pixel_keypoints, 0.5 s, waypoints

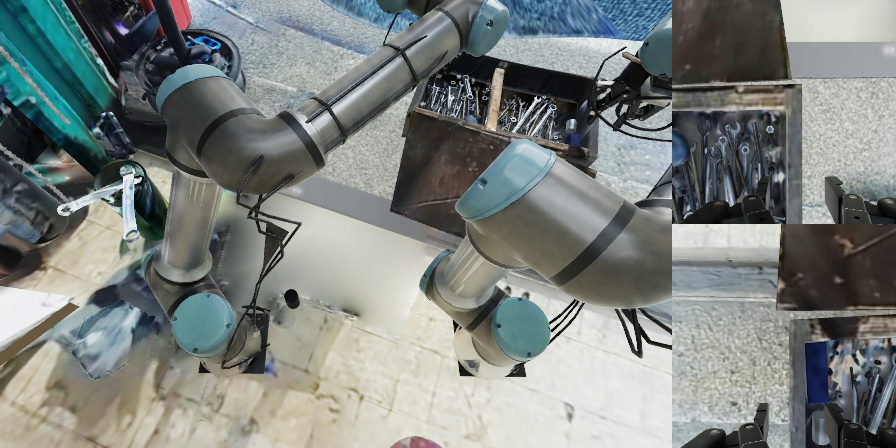R 580 -221 830, 1 44 90, -94 -29 16, 48. L 201 -341 894, 1 44 90, -93 -32 16, 48. Camera 977, 0 -46 -89

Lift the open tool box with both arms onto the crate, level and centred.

R823252441796330449764319448 L602183447573252455606265453
